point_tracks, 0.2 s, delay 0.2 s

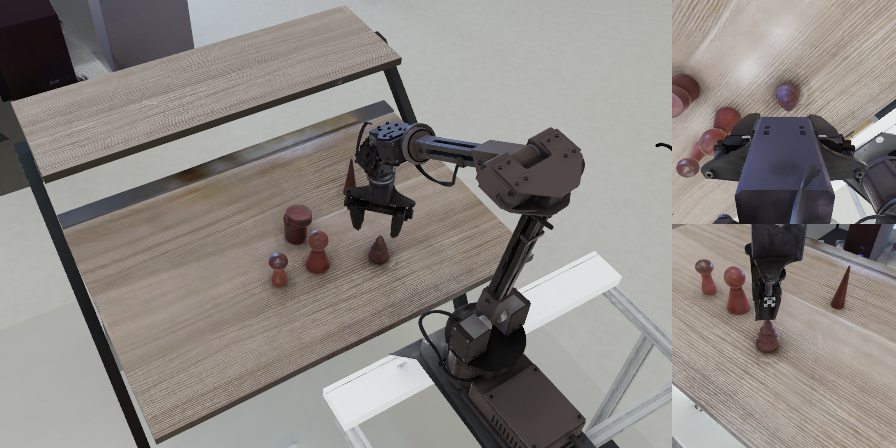R 61 -1 1064, -1 69 73, 97 20 -17, 45. Camera 865, 2 -68 -74
0: (381.7, 162.1, 0.977)
1: (355.9, 218.9, 1.070)
2: (398.7, 227.5, 1.059)

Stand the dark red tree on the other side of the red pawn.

0: (386.5, 166.0, 0.983)
1: (360.8, 222.2, 1.076)
2: (402.7, 230.7, 1.065)
